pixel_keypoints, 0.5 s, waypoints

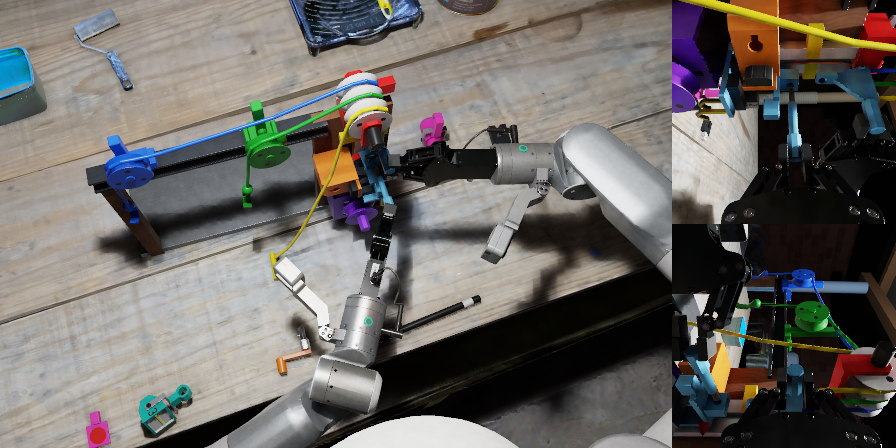R 83 -81 859, -100 1 -2, 2 -37 -93, 14. L 77 -14 918, 25 -89 37, 1 -39 -92, 12. Camera 1067, 0 -39 -92

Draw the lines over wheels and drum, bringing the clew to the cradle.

R644419512557425505559415520 L533599500553482506551490494
